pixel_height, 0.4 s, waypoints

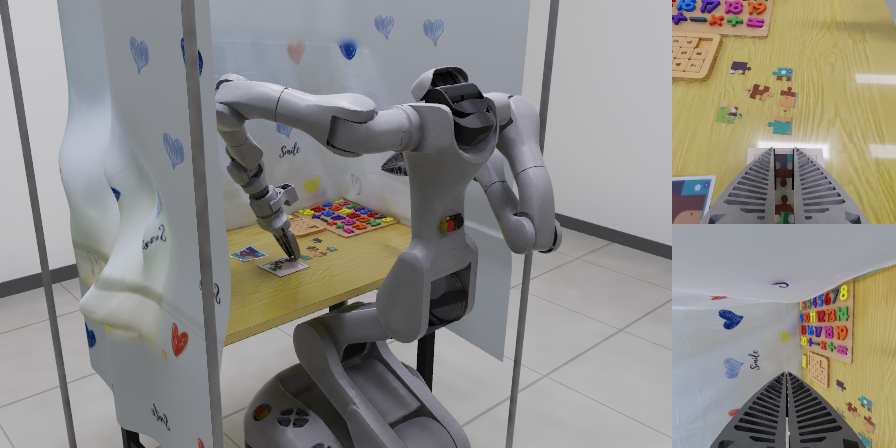R 151 553 2014, -59 37 72, 21 93 -30, 0. L -126 781 1885, 34 89 31, 68 0 -73, 22. Camera 810, 0 34 94, 100 0 0

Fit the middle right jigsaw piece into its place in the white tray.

R386167257500500500500 L293256024500500500515
